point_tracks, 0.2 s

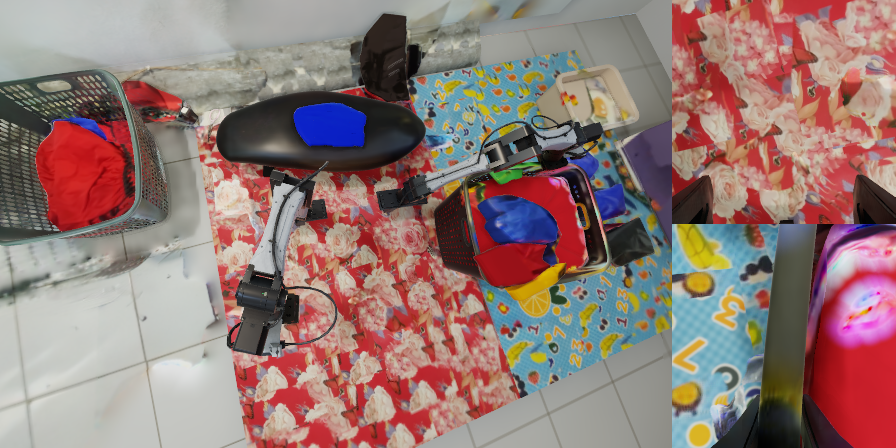R 848 -235 1011, 42 27 87, 12 93 -35, 18. L -147 240 664, 2 48 88, -100 5 0, 69. Camera 1160, 13 -17 -98
0: (555.3, 150.7, 0.907)
1: (543.1, 162.3, 1.017)
2: (547.0, 170.1, 1.004)
10: (269.2, 305.1, 0.559)
11: (264.2, 314.8, 0.665)
12: (297.5, 313.2, 0.664)

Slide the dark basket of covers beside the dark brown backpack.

0: (561.7, 144.4, 0.898)
1: (553.5, 157.1, 1.000)
2: (555.5, 161.4, 0.994)
10: (269.2, 305.2, 0.559)
11: (264.2, 314.7, 0.665)
12: (297.6, 313.2, 0.664)
